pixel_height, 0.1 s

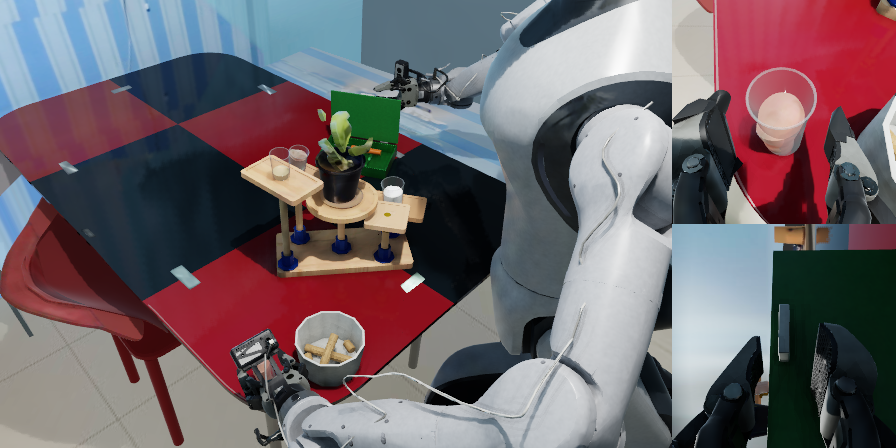R 114 695 1423, -99 2 -12, 2 100 3, 34. L -126 789 581, -49 34 80, 82 -13 56, 60. Camera 851, 0 63 78, 100 0 0

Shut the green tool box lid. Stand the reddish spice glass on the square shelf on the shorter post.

R372095158499500501499 L262363058500500500499
